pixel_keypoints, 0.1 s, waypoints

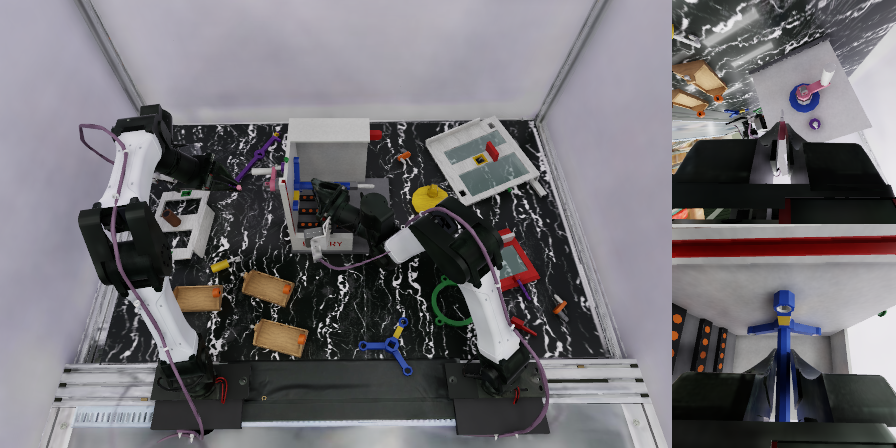R -49 -86 1021, -87 -41 28, -2 -53 -85, 18. L -228 -81 951, 55 28 79, 22 -96 19, 9. Camera 959, -1 -52 -86

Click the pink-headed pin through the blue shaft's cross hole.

R520478498476452490475445506 L363395521411424503411437500
